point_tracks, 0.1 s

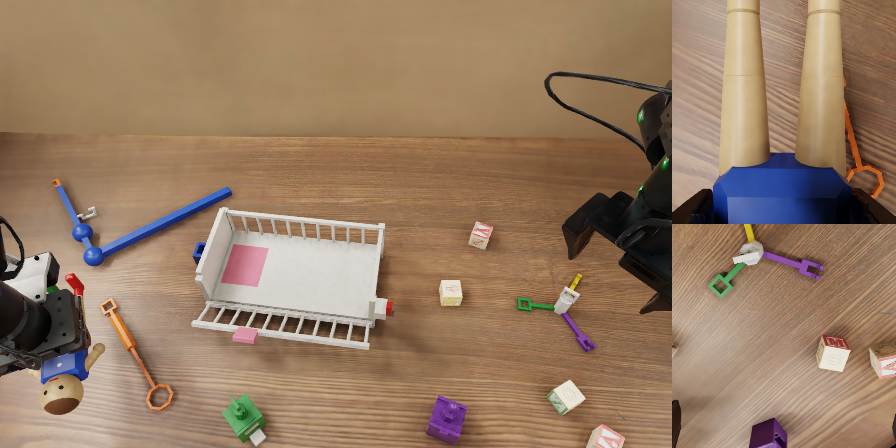R 327 63 580, 2 62 79, 62 61 -49, 91. L -347 154 616, -5 44 90, 94 -29 19, 50. Camera 703, -4 -60 -80
0: (662.4, 213.4, 0.485)
1: (571.0, 247.6, 0.607)
2: (654.8, 309.9, 0.553)
10: (8.3, 321.4, 0.508)
11: (90.1, 336.5, 0.622)
12: (31.8, 355.5, 0.609)

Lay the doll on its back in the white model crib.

0: (662.4, 213.2, 0.485)
1: (571.0, 247.4, 0.607)
2: (654.8, 309.7, 0.553)
10: (18.1, 289.7, 0.491)
11: (100.3, 310.2, 0.604)
12: (52.4, 316.3, 0.601)
